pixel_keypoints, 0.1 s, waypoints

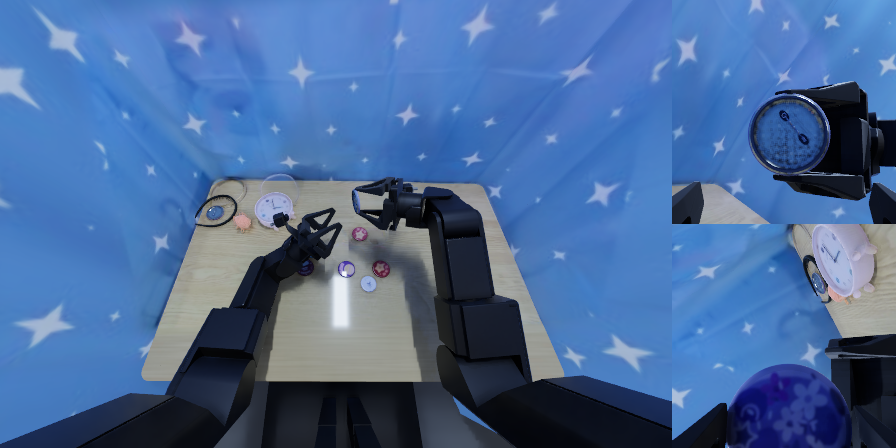R 59 -55 506, -90 -14 41, 10 86 50, 57. L -6 -12 520, 75 -64 -18, 19 47 -86, 80. Base. Camera 612, 1 -50 -87

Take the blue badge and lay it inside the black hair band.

R577475497525456518525477478 L468533497508503487499474501 B500500500
